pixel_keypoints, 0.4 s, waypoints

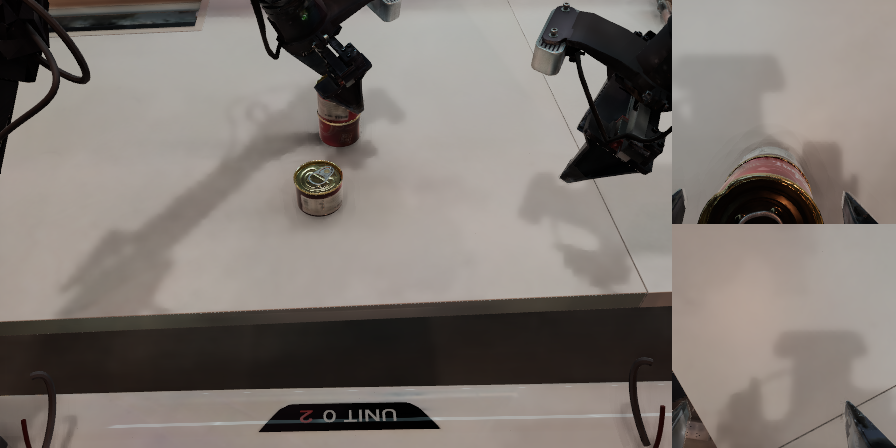R 231 -71 555, -34 51 79, 44 -66 61, 75. L 7 -162 711, 41 49 77, 42 65 -64, 75. Camera 479, -3 -68 -73

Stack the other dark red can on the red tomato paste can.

R846249498734438498756344501 L446155441515313445478249453
